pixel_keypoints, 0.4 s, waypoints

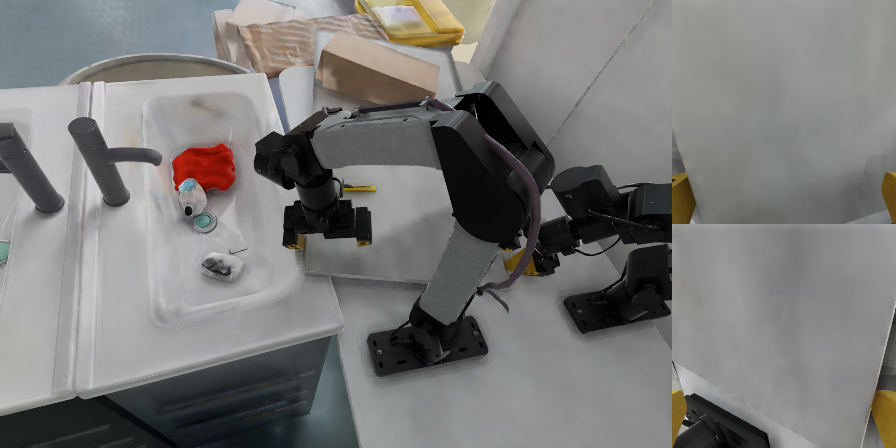R 302 58 752, -72 36 60, 70 42 58, 94. L -10 32 724, 12 55 83, 99 -6 -11, 94. Camera 663, 11 -58 -81

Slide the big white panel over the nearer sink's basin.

R728517493647534480673573483 L484471496529528490467535496
